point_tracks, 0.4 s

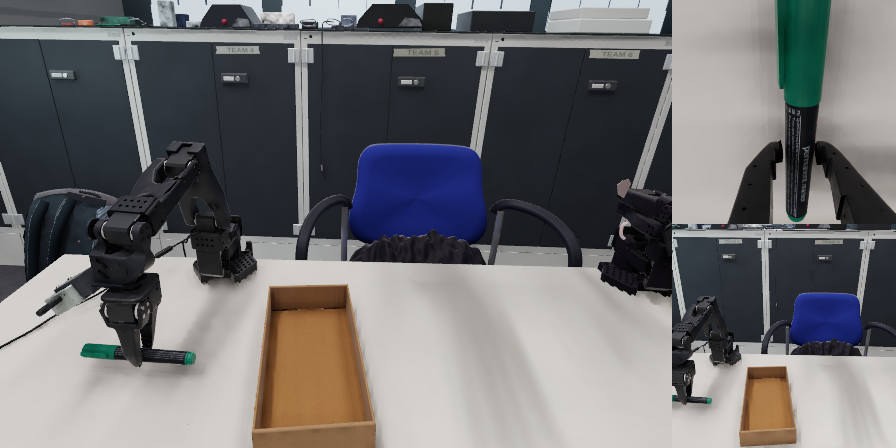R -236 157 505, -2 93 36, 9 -36 93, 16. Camera 387, 1 -91 -41
0: (122.7, 264.8, 0.462)
1: (130.6, 364.8, 0.488)
2: (146.4, 345.4, 0.521)

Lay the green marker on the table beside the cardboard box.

0: (159.2, 220.4, 0.433)
1: (160.5, 332.4, 0.450)
2: (179.8, 319.0, 0.479)
